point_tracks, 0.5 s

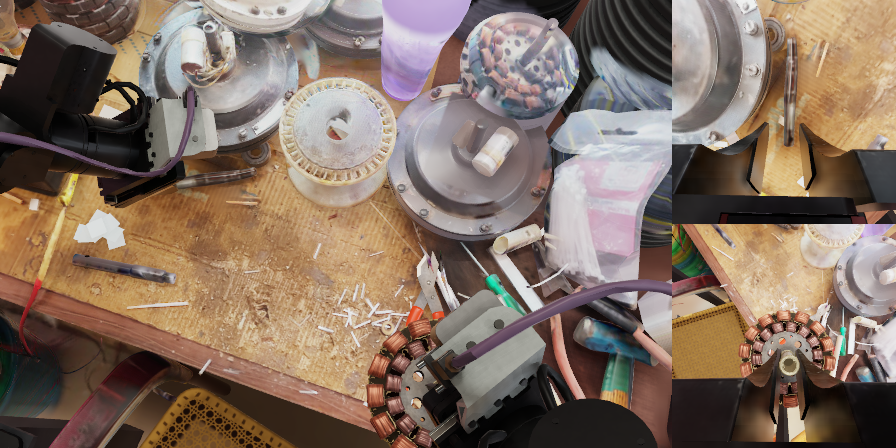R 85 124 520, -47 -43 77, 80 -58 16, 15. L -190 -60 760, 58 5 81, 18 97 -18, 34. Camera 748, 0 -30 -95
0: (558.3, 501.4, 0.427)
1: (428.0, 399.2, 0.517)
2: (463.2, 370.9, 0.522)
10: (72.7, 157.4, 0.663)
11: (171.4, 194.1, 0.755)
12: (165.1, 148.2, 0.765)

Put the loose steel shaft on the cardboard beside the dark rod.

0: (555.8, 497.3, 0.425)
1: (431.4, 386.0, 0.513)
2: (451.6, 369.9, 0.516)
10: (86.4, 165.5, 0.682)
11: (181.6, 202.8, 0.772)
12: (175.9, 158.0, 0.784)
